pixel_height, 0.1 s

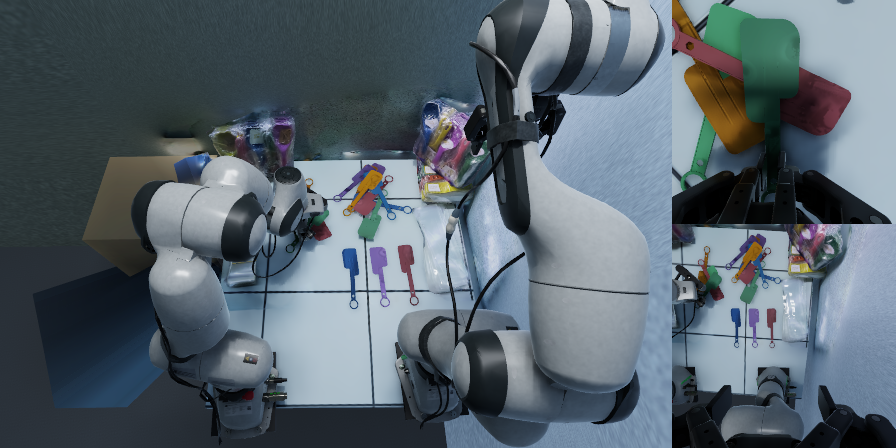R 293 569 463, 0 100 0, 100 0 7, 90. L -135 1170 591, -1 100 0, 80 0 -61, 16. Camera 1183, -1 88 48, 100 1 0

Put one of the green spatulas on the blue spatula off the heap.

R498151614 L298236025500500500484
